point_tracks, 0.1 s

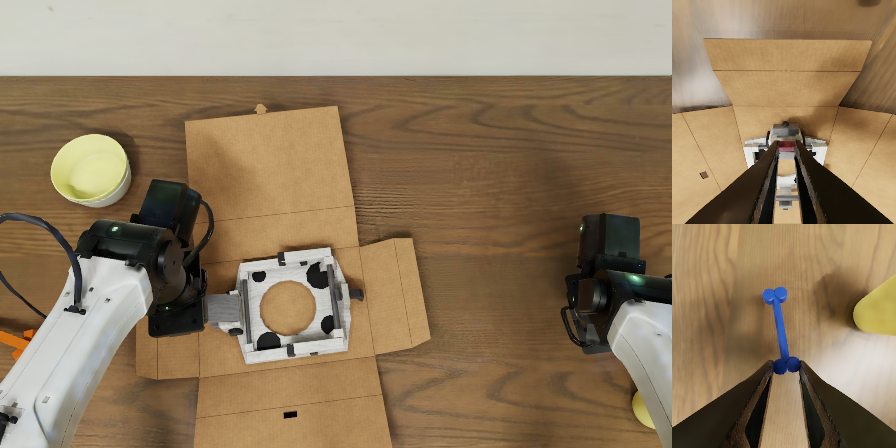R 374 131 750, 42 23 88, 12 94 -31, 27. L -199 115 739, -1 36 93, -14 -93 35, 17. Camera 818, 0 -37 -93
0: (601.7, 309.2, 0.645)
1: (596.0, 300.3, 0.757)
2: (605.1, 333.8, 0.743)
10: (168.7, 285.1, 0.627)
11: (192.6, 293.5, 0.746)
12: (193.7, 319.9, 0.733)

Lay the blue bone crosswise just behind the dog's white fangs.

0: (593.3, 321.0, 0.618)
1: (586.0, 312.6, 0.729)
2: (591.5, 326.9, 0.724)
10: (168.7, 285.0, 0.627)
11: (192.9, 299.6, 0.743)
12: (193.5, 313.6, 0.736)
